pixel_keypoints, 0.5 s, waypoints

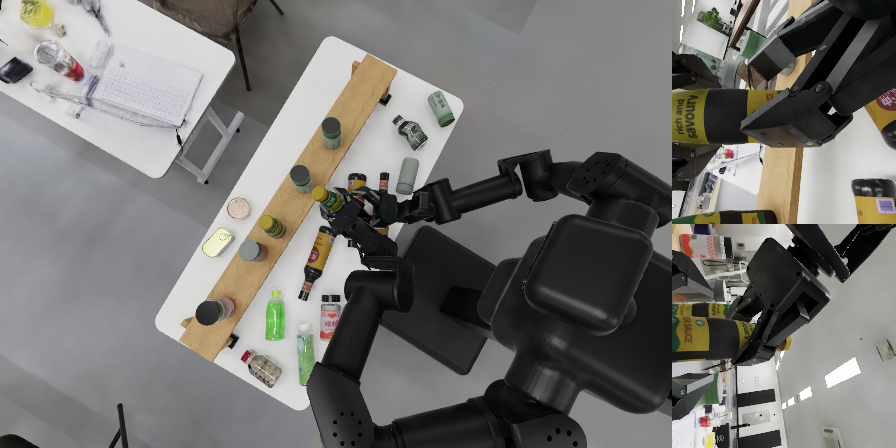R 42 -46 885, -95 -8 -29, 2 -98 22, 72. L -12 -61 854, -50 -55 67, -64 76 14, 48. Camera 1124, 0 -14 -99

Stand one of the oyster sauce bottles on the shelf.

R575484525536504529536452530 L498511533463484508473463518
